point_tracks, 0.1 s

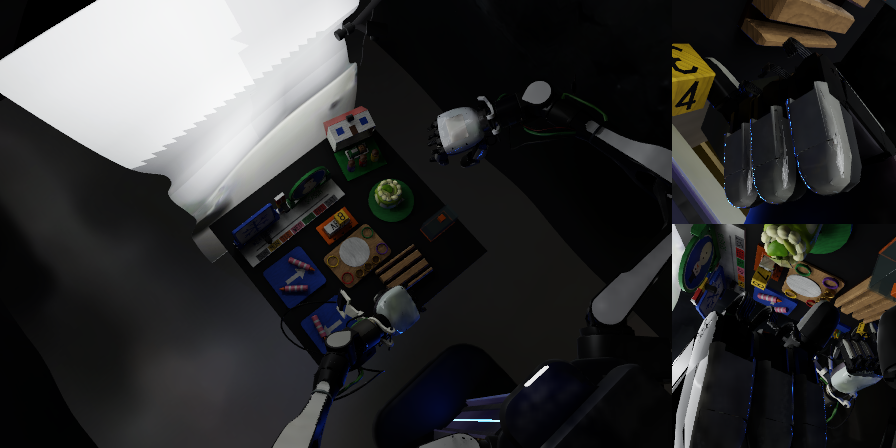R 270 -140 1322, -3 81 58, 100 5 -2, 25, tips 40 96 67, 43 46 72, 23 74 5, 38 72 -9, 49 71 -26. L 123 222 1370, 21 51 84, 78 -60 16, 25, tips 34 -98 74, 34 -46 75, 17 -76 7, 31 -76 -4, 42 -79 -24. Camera 1392, 0 -28 -96
0: (462.7, 113.7, 1.252)
1: (444.8, 161.9, 1.323)
2: (464.5, 162.8, 1.322)
3: (0.040, 0.096, 0.067)
4: (0.043, 0.046, 0.072)
5: (0.023, 0.074, 0.005)
6: (0.038, 0.072, -0.009)
7: (0.049, 0.071, -0.026)
10: (380.7, 297.5, 1.270)
11: (395.6, 311.9, 1.374)
12: (381.0, 323.8, 1.367)
13: (0.034, -0.098, 0.074)
14: (0.034, -0.046, 0.075)
15: (0.017, -0.076, 0.007)
16: (0.031, -0.076, -0.004)
17: (0.042, -0.079, -0.024)

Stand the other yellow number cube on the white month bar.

0: (462.7, 113.8, 1.252)
1: (444.0, 161.9, 1.323)
2: (465.3, 162.8, 1.322)
4: (0.043, 0.047, 0.072)
10: (380.1, 297.2, 1.267)
11: (392.4, 313.5, 1.370)
12: (382.6, 321.7, 1.365)
